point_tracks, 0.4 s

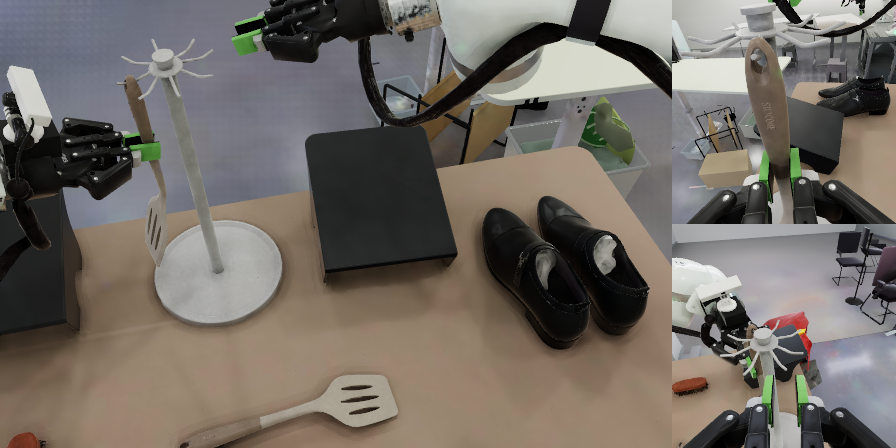R -104 -216 732, -95 19 24, 1 -76 64, 22. L -236 -98 792, 83 -23 50, 51 66 -55, 18. Camera 857, 0 -64 -76
0: (345.5, 8.6, 0.704)
1: (244.5, 47.6, 0.719)
2: (248.1, 26.5, 0.746)
10: (44.7, 163.7, 0.731)
11: (152.2, 155.0, 0.781)
12: (141.6, 137.0, 0.802)

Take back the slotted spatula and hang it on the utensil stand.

0: (345.5, 8.5, 0.704)
1: (244.5, 47.5, 0.719)
2: (248.1, 26.5, 0.746)
10: (47.7, 165.2, 0.735)
11: (152.0, 150.0, 0.787)
12: (146.4, 140.5, 0.798)
